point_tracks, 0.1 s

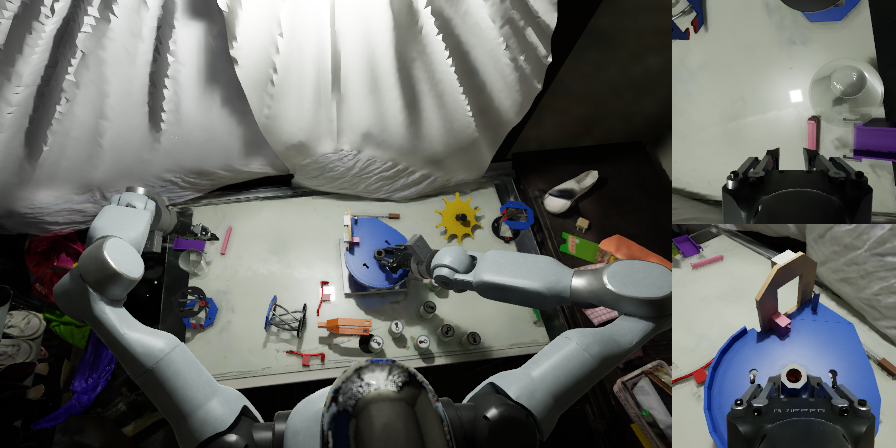R 129 90 1183, -48 -5 88, 67 -66 33, 30. L -381 48 1229, 38 27 88, -92 3 38, 29. Camera 1230, 0 -46 -89
0: (404.7, 259.5, 1.078)
1: (373.9, 260.1, 1.174)
2: (384.5, 248.5, 1.191)
10: (185.2, 229.3, 1.123)
11: (206.6, 239.6, 1.239)
12: (219.3, 239.3, 1.220)

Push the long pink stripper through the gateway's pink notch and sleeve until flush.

0: (404.3, 260.8, 1.078)
1: (376.7, 258.3, 1.180)
2: (380.9, 253.6, 1.187)
10: (185.2, 229.3, 1.123)
11: (206.7, 239.6, 1.238)
12: (219.2, 239.3, 1.220)
